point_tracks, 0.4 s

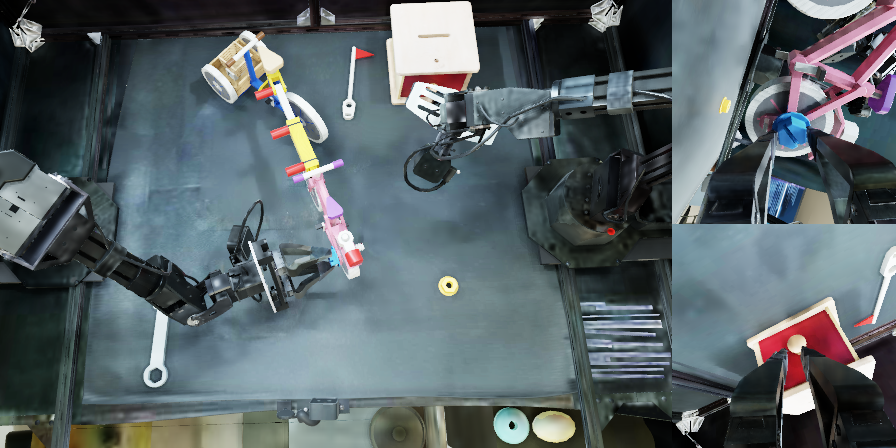R 180 -196 914, -6 -17 98, -91 -40 -12, 10. L -14 57 835, 92 -35 14, -12 -63 -77, 24. Camera 914, -1 -30 -95
0: (459.0, 108.5, 0.796)
1: (446.5, 115.7, 0.915)
2: (431.2, 108.3, 0.912)
10: (255.9, 287.8, 0.817)
11: (325.3, 252.0, 0.818)
12: (328.9, 267.7, 0.851)

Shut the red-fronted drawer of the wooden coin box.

0: (449.4, 105.5, 0.774)
1: (441.3, 127.2, 0.898)
2: (413.0, 99.7, 0.887)
10: (255.9, 287.8, 0.817)
11: (326.2, 256.3, 0.827)
12: (327.9, 263.6, 0.842)
